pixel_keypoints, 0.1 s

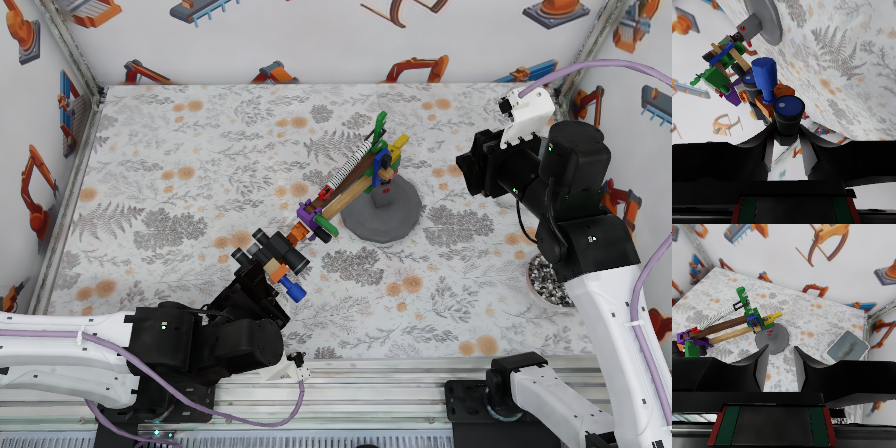R 210 -105 772, -37 -61 70, 92 -32 20, 40. L -135 84 810, 32 -38 87, -62 61 49, 37. Camera 948, 1 -50 -87

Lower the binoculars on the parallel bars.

R687465500620407499655387501 L382650501418595490425585513
